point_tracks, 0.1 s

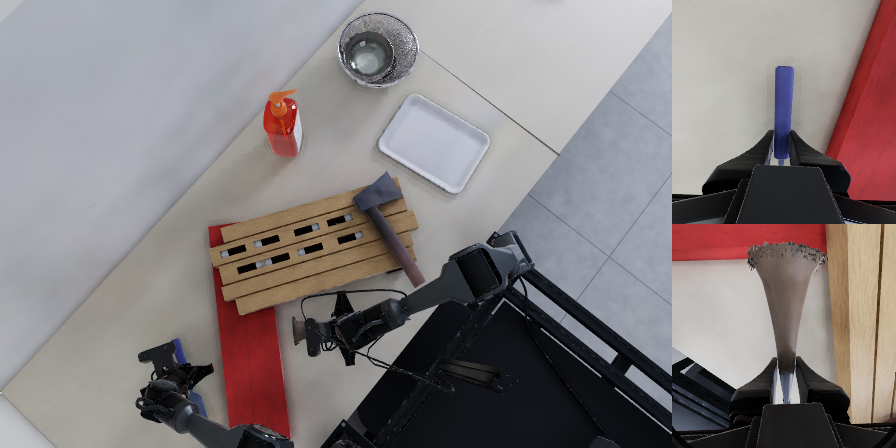R 13 240 1227, -11 14 98, -10 -99 13, 25. L -361 355 1242, -6 4 100, 94 -35 7, 20. Camera 1340, 0 -19 -98
0: (348.3, 328.8, 1.109)
1: (342.6, 335.6, 1.224)
2: (340.7, 316.5, 1.230)
10: (171.7, 387.0, 1.123)
11: (192.4, 370.0, 1.244)
12: (176.4, 376.2, 1.241)

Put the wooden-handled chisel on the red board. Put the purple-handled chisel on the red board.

0: (347.5, 331.9, 1.121)
1: (341.2, 333.3, 1.238)
2: (340.2, 324.8, 1.240)
10: (171.8, 387.0, 1.123)
11: (188.5, 371.5, 1.243)
12: (180.5, 374.6, 1.242)
